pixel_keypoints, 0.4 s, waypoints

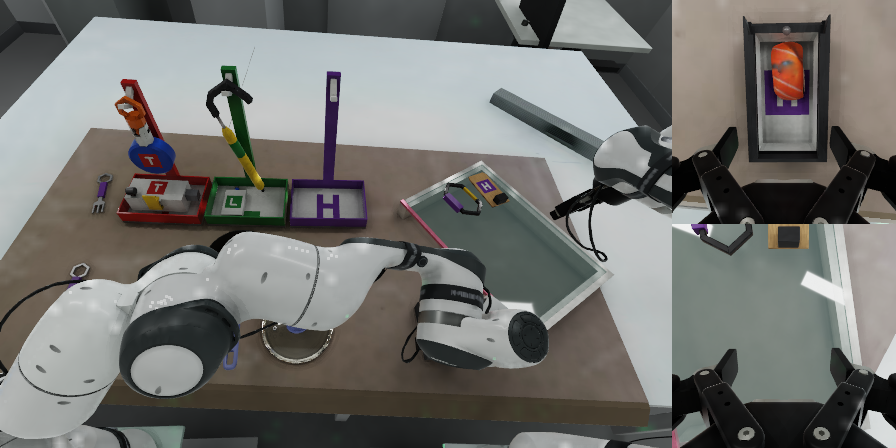R 548 -31 835, -15 35 92, 92 -30 27, 80. L 243 276 812, -8 34 94, 100 0 9, 88. Camera 851, 5 -57 -82

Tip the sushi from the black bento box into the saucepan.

R772447500713489501742473499 L624675523624675519583679521
